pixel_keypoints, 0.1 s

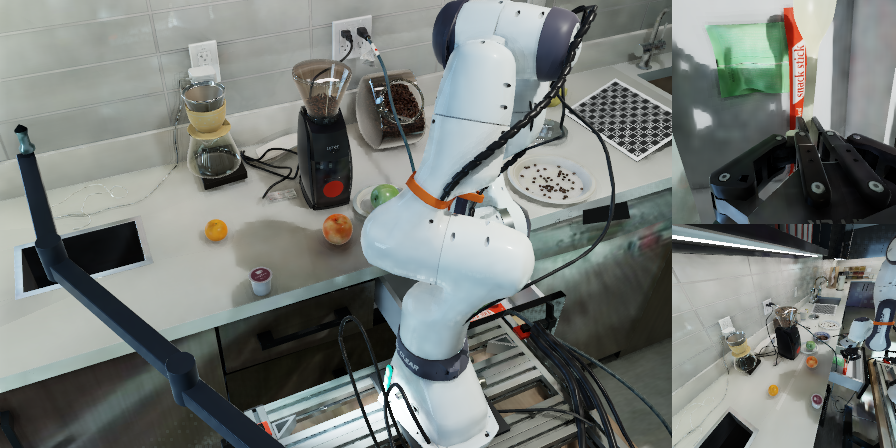R 293 167 1441, 1 78 62, 32 59 -74, 10. Camera 966, 0 -77 -64

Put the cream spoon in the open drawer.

R629570526621621523625630528
